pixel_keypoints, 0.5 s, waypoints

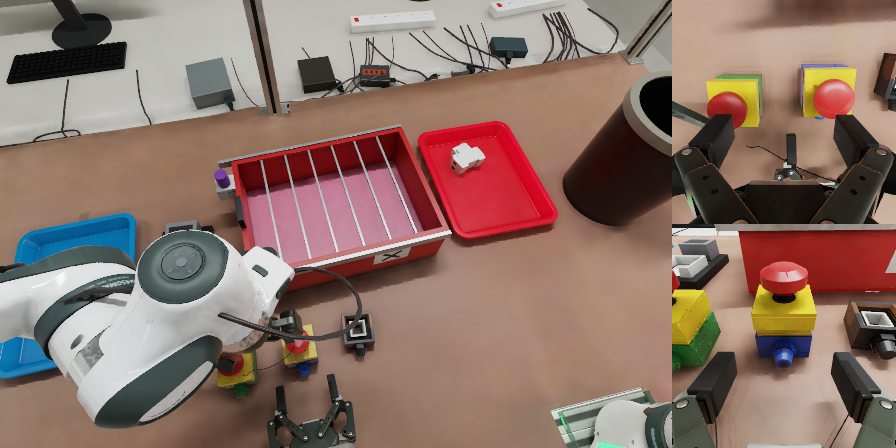R -57 300 689, -20 -64 74, 98 -19 10, 82. L -128 201 617, -1 46 89, 98 -17 10, 83. Camera 790, -1 -48 -88

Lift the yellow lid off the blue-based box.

R480840501444744501494726500 L446645559483661547426679547
